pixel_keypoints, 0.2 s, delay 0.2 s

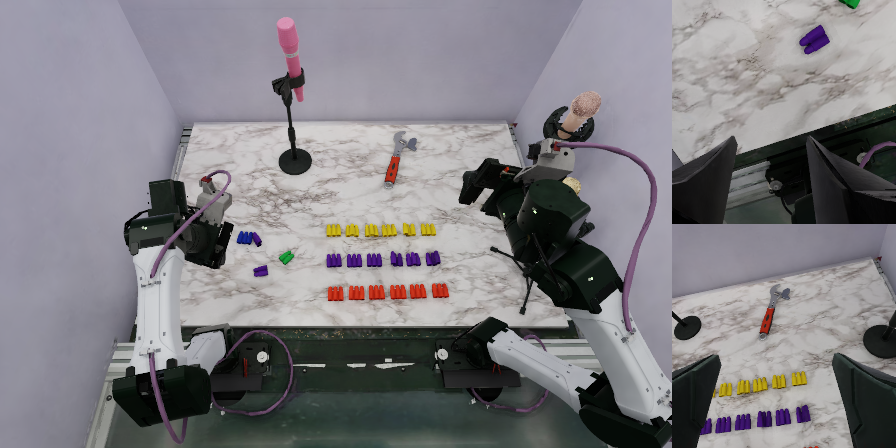R 288 -86 683, 3 -77 63, 98 14 13, 87. L -281 70 833, 13 8 99, 94 30 -15, 51. Camera 947, 0 -51 -86

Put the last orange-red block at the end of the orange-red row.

R671506500626424499681438500 L340541495386549494356532497
